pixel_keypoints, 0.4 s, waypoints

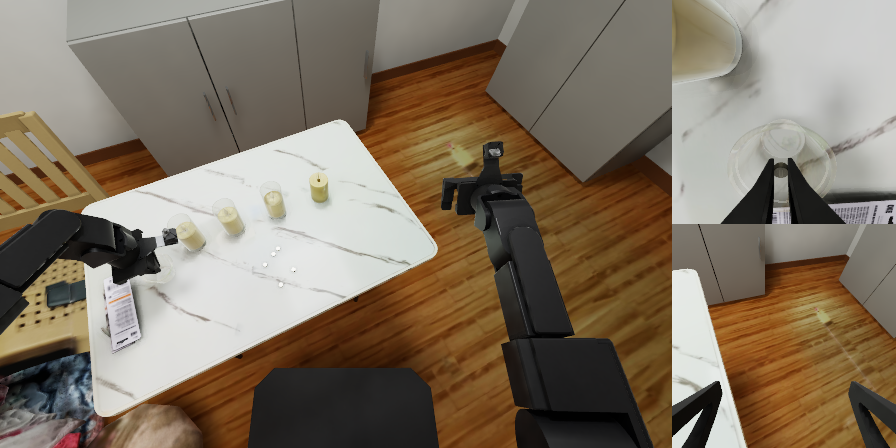R 288 -90 638, 7 -47 88, 99 -6 -11, 99. L -413 101 681, 8 43 90, 41 81 -42, 10. Base. Camera 686, 0 -50 -87

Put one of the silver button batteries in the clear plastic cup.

R655472500 L281540507322580501319555510 B500500500
